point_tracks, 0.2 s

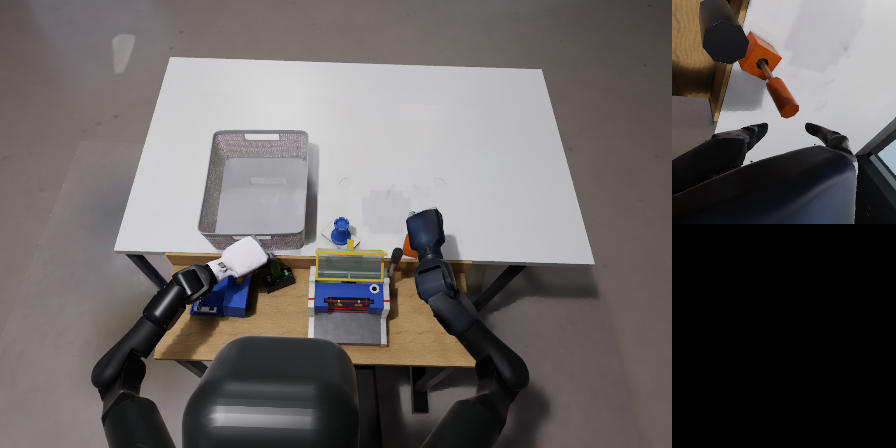R 212 9 1097, 19 -2 98, -38 -92 6, 36, tips -17 93 167, -19 146 180, -22 93 113, -40 97 114, -58 100 109. L -184 106 1158, 19 19 96, 83 -56 -6, 33, tips -11 108 156, -12 164 164, 3 107 105, 22 112 108, 41 115 108. Camera 1141, 2 -48 -88
0: (421.9, 228.9, 0.979)
1: (426.2, 238.1, 1.096)
2: (417.4, 217.2, 1.099)
3: (-0.017, 0.093, 0.167)
4: (-0.019, 0.146, 0.180)
5: (-0.022, 0.093, 0.113)
6: (-0.040, 0.097, 0.114)
7: (-0.058, 0.100, 0.109)
10: (247.8, 259.7, 1.043)
11: (273.7, 259.2, 1.157)
12: (257.2, 270.3, 1.160)
13: (-0.011, 0.108, 0.156)
14: (-0.012, 0.164, 0.164)
15: (0.003, 0.107, 0.105)
16: (0.022, 0.112, 0.108)
17: (0.041, 0.115, 0.108)

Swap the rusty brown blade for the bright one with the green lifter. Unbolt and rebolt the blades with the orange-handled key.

0: (419.3, 230.7, 0.985)
1: (424.0, 241.6, 1.101)
2: (414.1, 218.5, 1.106)
3: (-0.017, 0.094, 0.167)
10: (250.0, 260.2, 1.044)
11: (276.7, 258.1, 1.158)
12: (256.5, 270.1, 1.163)
13: (-0.011, 0.107, 0.156)
